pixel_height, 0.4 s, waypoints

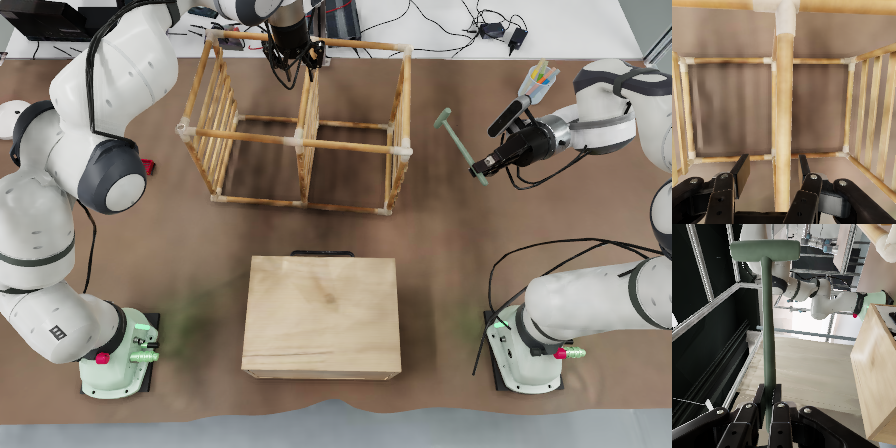R 299 721 458, -86 -15 -49, -19 98 4, 12. L -71 781 753, 11 99 -1, 99 -11 -7, 51. Camera 1160, 2 91 42, 100 -2 0

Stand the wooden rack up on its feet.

R478169439500500500488 L309098304500502500501
